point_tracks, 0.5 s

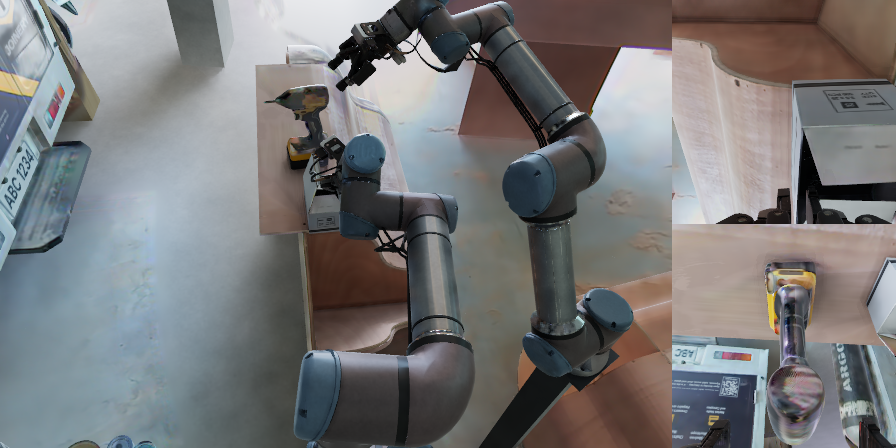R -6 -365 1284, -76 53 38, 21 75 -63, 88. L 19 -88 1260, -12 14 98, -99 5 -13, 14. Camera 1272, 1 -64 -77
0: (371.4, 46.4, 1.238)
1: (329.5, 66.2, 1.317)
2: (338.3, 90.7, 1.250)
10: (351.0, 176.8, 1.142)
11: (337.0, 188.4, 1.258)
12: (350.5, 187.7, 1.262)

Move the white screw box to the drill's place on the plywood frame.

0: (359.6, 54.2, 1.245)
1: (318.6, 73.5, 1.325)
2: (326.9, 98.3, 1.257)
10: (349.7, 178.8, 1.159)
11: (336.0, 190.3, 1.274)
12: (349.2, 189.7, 1.279)
